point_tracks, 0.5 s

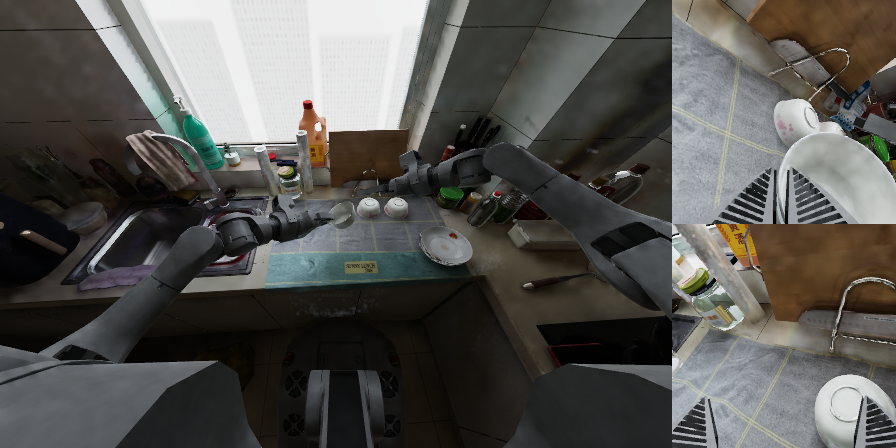R 138 -120 749, -60 6 80, 79 -12 60, 118. L -20 -19 697, 61 -12 79, 66 -48 -58, 8. Base. Head 0 50. Camera 650, 0 -64 -77
0: (398.2, 186.3, 0.653)
1: (358.9, 193.5, 0.708)
2: (383.3, 192.7, 0.790)
10: (306.2, 222.5, 0.603)
11: (333.0, 216.7, 0.689)
12: (328.0, 220.6, 0.706)
base: (0.000, 0.000, 0.000)
head: (0.000, 0.866)

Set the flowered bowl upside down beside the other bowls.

0: (402.6, 188.3, 0.628)
1: (359.6, 190.4, 0.654)
2: (379.9, 193.8, 0.759)
10: (307.4, 222.6, 0.590)
11: (334.9, 213.1, 0.670)
12: (332.7, 217.3, 0.682)
head: (0.000, 0.864)
